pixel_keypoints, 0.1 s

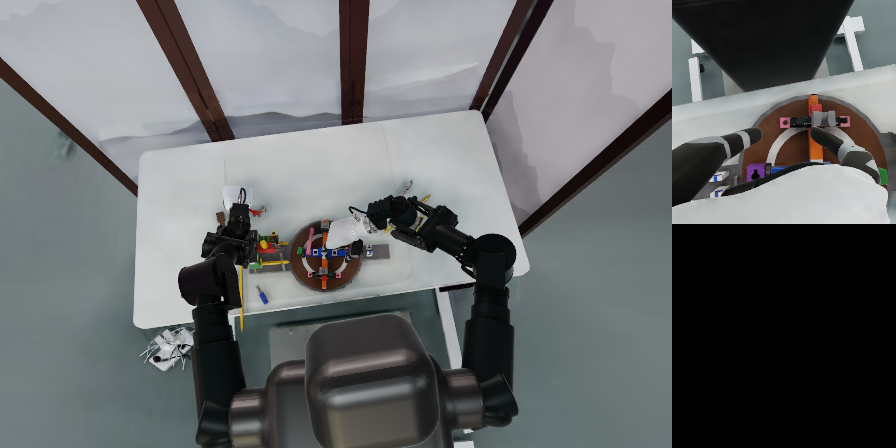R 7 99 1136, -1 79 62, -100 -4 4, 37, tips -32 127 185, -37 179 193, -34 130 137, -57 133 135, -75 133 133. L -280 -52 1286, 1 34 94, 12 -93 34, 15, tips 46 132 180, 53 164 188, 48 129 136, 70 130 131, 89 132 128. Camera 1244, -2 -36 -93

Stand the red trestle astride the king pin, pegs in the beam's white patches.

R505503500516555500492553501t500501500i500499500 L399450496411470494409479498t500500500i500500500r500500500
